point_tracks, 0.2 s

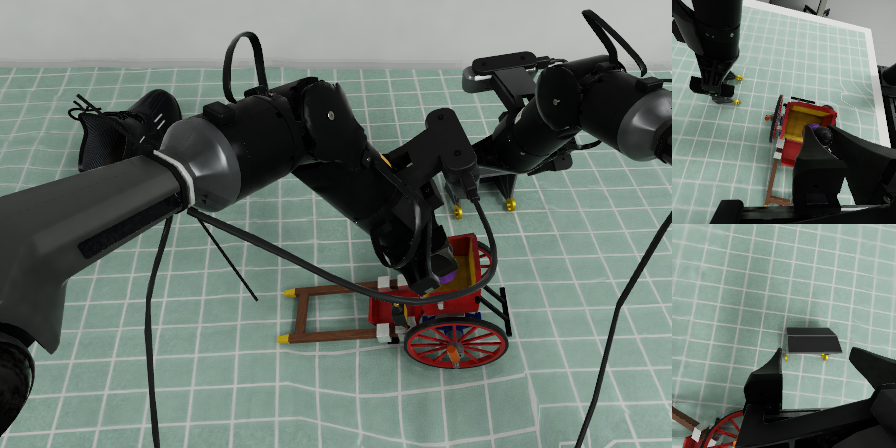R 209 -71 702, -8 24 97, 98 -15 12, 96. L 102 30 517, 60 46 66, 17 73 -67, 20. Camera 577, 1 -63 -77
0: (534.0, 133.3, 0.586)
1: (452.1, 176.5, 0.695)
2: (534.6, 164.4, 0.709)
10: (373.2, 192.8, 0.438)
11: (446.8, 270.7, 0.503)
12: (434.7, 239.4, 0.530)

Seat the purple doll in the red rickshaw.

0: (534.2, 133.5, 0.586)
1: (451.8, 176.6, 0.695)
2: (535.0, 164.3, 0.710)
10: (379.3, 195.3, 0.443)
11: (449.5, 262.2, 0.516)
12: (443.3, 246.5, 0.529)
